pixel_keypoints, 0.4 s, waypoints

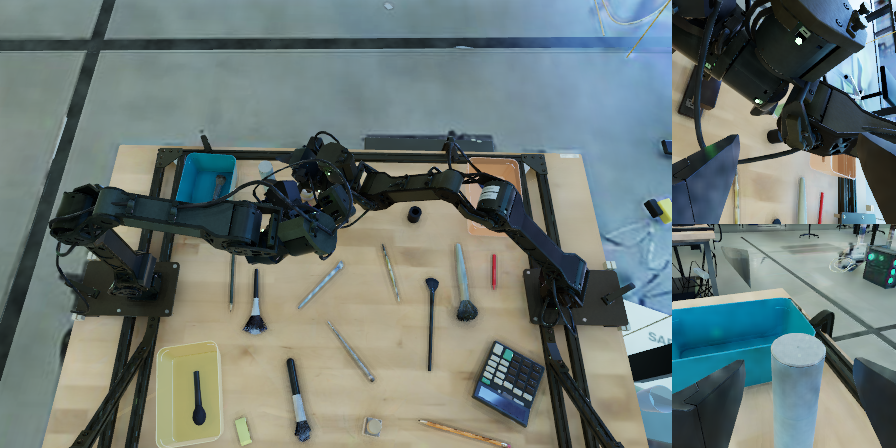R -137 -122 1067, -90 -22 38, 37 -85 38, 57. L -12 -33 880, 50 -39 78, 69 -36 -62, 62. Camera 1046, 0 -41 -91

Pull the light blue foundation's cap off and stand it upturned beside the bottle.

R478432507427436509440400506 L458511500510460498479487502
